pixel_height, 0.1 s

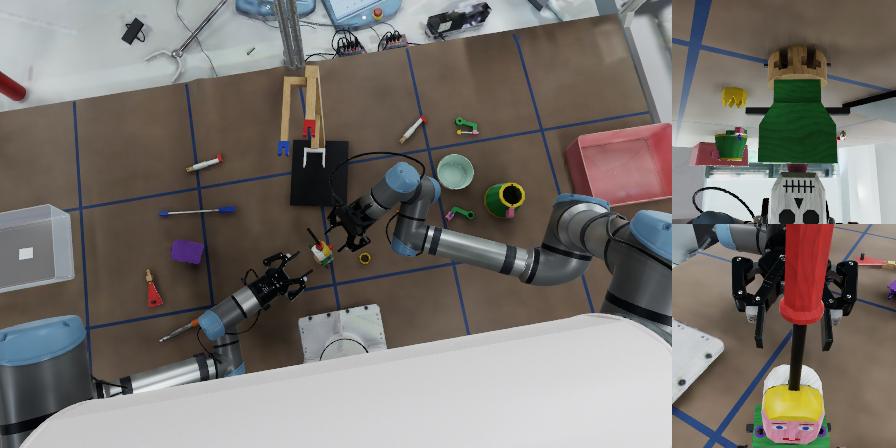R -13 1189 168, -58 70 -43, -59 0 81, 60. L -102 1190 103, 78 26 57, -59 1 80, 60. Camera 1347, -1 98 18, 100 1 0

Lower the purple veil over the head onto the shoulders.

R334240162500500501501 L304263156500500500499
